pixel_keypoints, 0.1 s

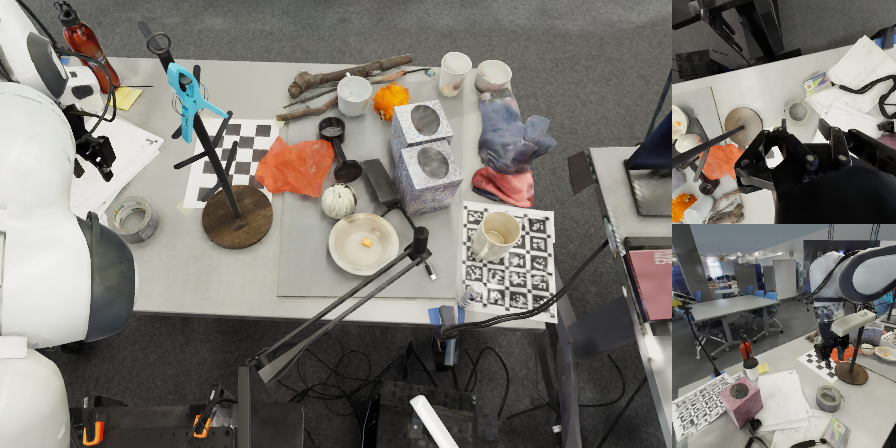R -478 -98 913, 6 63 78, -98 -13 18, 60. Camera 997, 0 -45 -89

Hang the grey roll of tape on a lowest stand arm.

R238363565280437552247436546
